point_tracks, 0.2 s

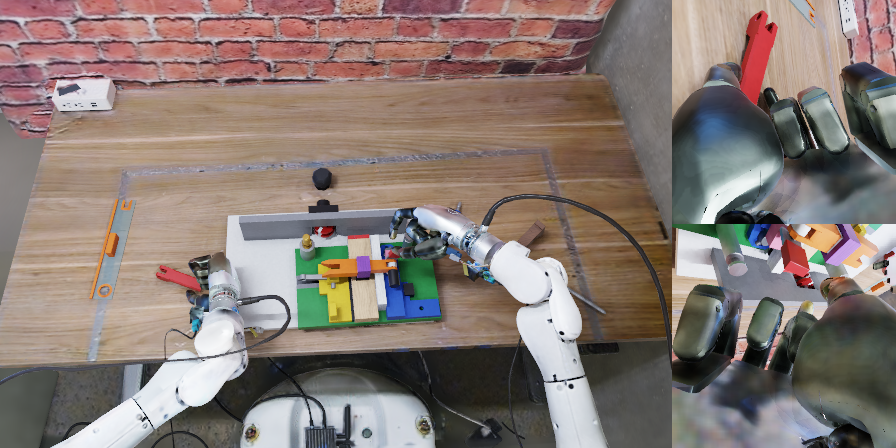R 113 37 1083, -86 30 42, 9 89 -46, 16, tips 43 -147 237, 44 -171 236, 32 -140 150, 53 -143 142, 67 -149 120. L -304 126 1191, -76 7 65, 31 -83 46, 34, tips -8 144 239, -7 188 237, 4 149 142, 22 154 132, 41 162 118. Camera 1123, 0 -48 -88
0: (451.5, 224.4, 1.033)
1: (392.3, 234.4, 1.092)
2: (394.8, 251.3, 1.075)
3: (0.043, -0.147, 0.237)
4: (0.044, -0.171, 0.236)
5: (0.032, -0.140, 0.150)
6: (0.053, -0.143, 0.142)
7: (0.067, -0.149, 0.120)
10: (229.7, 282.7, 1.113)
11: (199.9, 271.8, 1.203)
12: (189.0, 294.0, 1.179)
13: (-0.008, 0.144, 0.239)
14: (-0.007, 0.188, 0.237)
15: (0.004, 0.149, 0.142)
16: (0.022, 0.154, 0.132)
17: (0.041, 0.162, 0.118)

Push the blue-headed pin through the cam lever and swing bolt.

0: (451.4, 224.4, 1.032)
1: (392.2, 234.0, 1.092)
2: (394.8, 251.7, 1.074)
10: (227.8, 283.5, 1.116)
11: (198.9, 272.1, 1.207)
12: (187.4, 295.6, 1.181)
14: (-0.007, 0.187, 0.236)
16: (0.022, 0.153, 0.132)
